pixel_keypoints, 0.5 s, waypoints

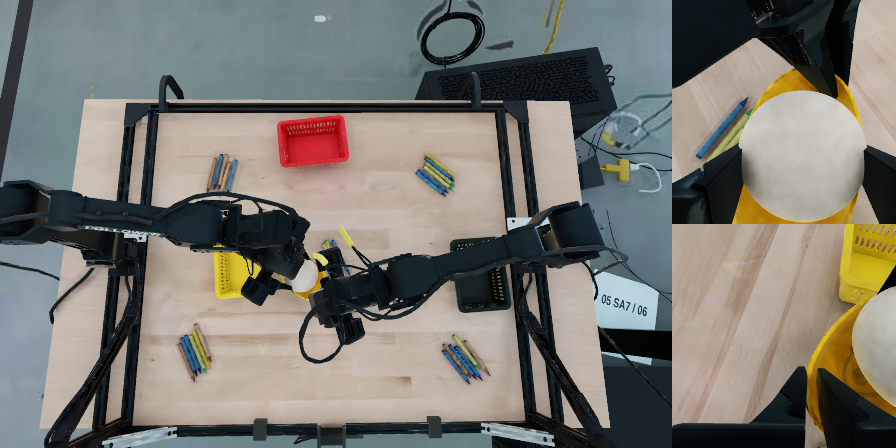R -36 151 860, -64 25 73, -29 -96 7, 6. L -78 96 849, 54 46 70, -47 86 -20, 60. Camera 983, 1 -21 -98

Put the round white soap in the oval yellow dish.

R522600500484619500482604500 L421535503450605501474540505
